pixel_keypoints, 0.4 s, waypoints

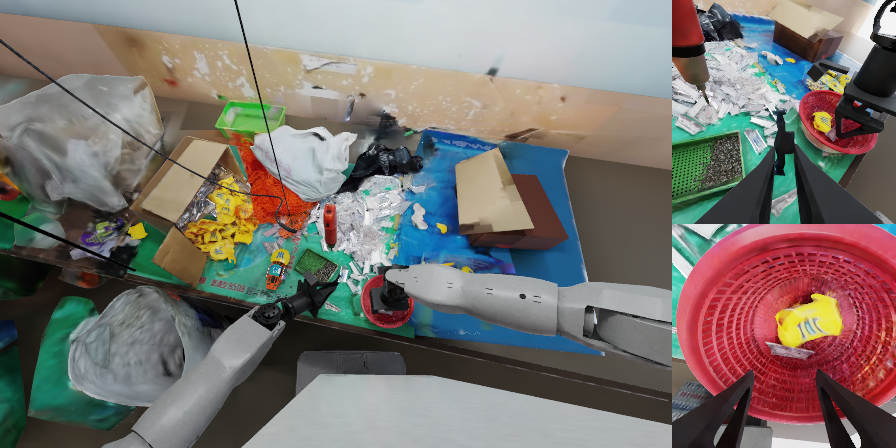R 158 266 866, 0 57 82, 100 -5 3, 62. L -15 194 834, 78 -27 57, 60 58 -55, 19. Base. Head 0 64. Camera 967, -1 -44 -90

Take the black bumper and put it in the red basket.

R558588458537609463559608468 L460610519498598504493585498
